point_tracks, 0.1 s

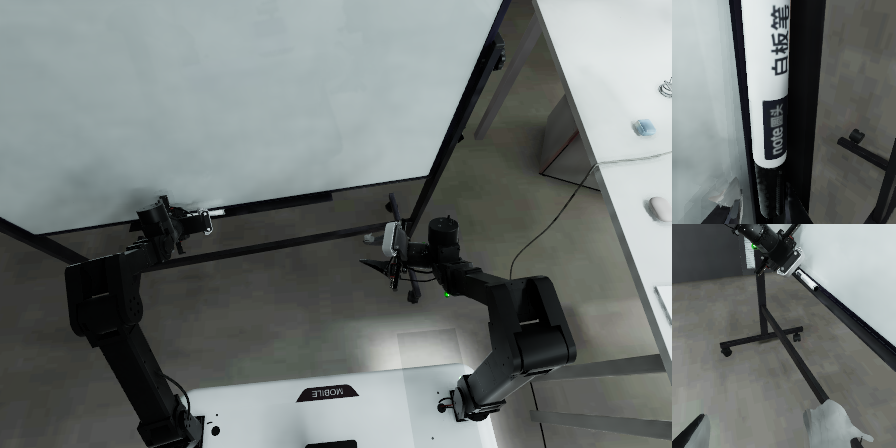R 73 67 837, -95 -6 32, 20 -88 42, 43. L -463 -19 1034, -18 -32 93, 11 93 35, 23. Camera 865, -2 -44 -90
0: (417.9, 256.4, 0.798)
1: (364.5, 264.4, 0.823)
2: (368.7, 240.1, 0.850)
10: (168.4, 231.7, 0.922)
11: (180.9, 224.4, 1.041)
12: (177.1, 210.8, 1.026)

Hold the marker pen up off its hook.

0: (418.8, 257.6, 0.802)
1: (365.6, 265.0, 0.830)
2: (370.4, 240.9, 0.858)
10: (168.4, 232.5, 0.922)
11: (181.3, 226.9, 1.042)
12: (177.2, 211.6, 1.027)
